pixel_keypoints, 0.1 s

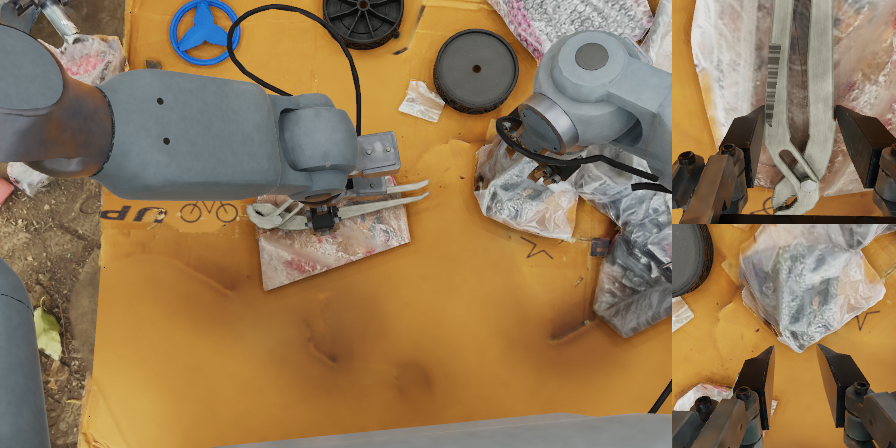R 220 -70 1079, 0 17 99, 65 75 -13, 29. L -20 -21 1173, 1 17 98, 17 97 -17, 46. Camera 1193, 0 -17 -99

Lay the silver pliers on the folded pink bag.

R708372500670387500700437500 L481450505490526503479432505
